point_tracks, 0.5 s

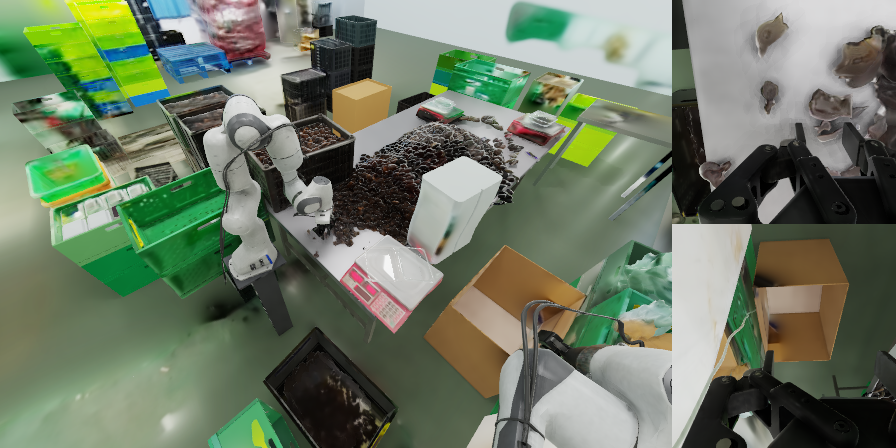R 493 297 532, 37 37 85, -60 -60 52, 87. L -54 57 1262, 2 68 73, 74 -50 46, 39. Camera 994, 0 -67 -74
0: (594.8, 370.3, 0.429)
1: (594.1, 386.1, 0.504)
2: (539.7, 341.4, 0.560)
10: (324.3, 218.7, 1.175)
11: (329.8, 232.2, 1.276)
12: (321.1, 238.2, 1.249)

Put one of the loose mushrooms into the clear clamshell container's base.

0: (594.8, 370.3, 0.429)
1: (594.2, 386.2, 0.504)
2: (539.7, 341.3, 0.560)
10: (326.0, 219.5, 1.181)
11: (331.1, 232.7, 1.283)
12: (322.4, 238.7, 1.256)
